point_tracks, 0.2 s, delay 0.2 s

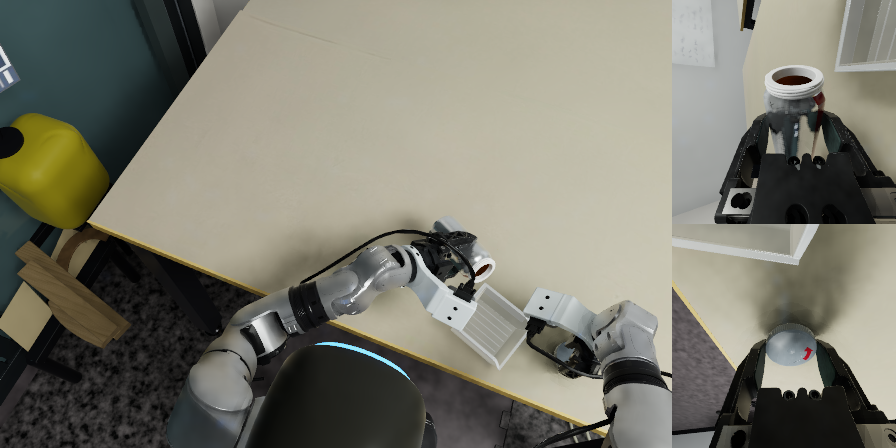R 369 209 806, -3 45 89, 59 -71 38, 50. L 199 45 798, 83 -13 54, -25 78 57, 53. Camera 827, 1 -46 -89
0: (610.1, 337.8, 0.699)
1: (562.1, 375.8, 0.793)
2: (580.7, 339.2, 0.819)
10: (405.4, 266.2, 0.733)
11: (455.0, 269.9, 0.819)
12: (473.3, 234.6, 0.778)

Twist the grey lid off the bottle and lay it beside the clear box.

0: (610.8, 342.1, 0.701)
1: (569.8, 370.3, 0.801)
2: (577.6, 355.1, 0.812)
10: (404.0, 264.5, 0.733)
11: (458.7, 258.4, 0.808)
12: (466.5, 242.9, 0.789)
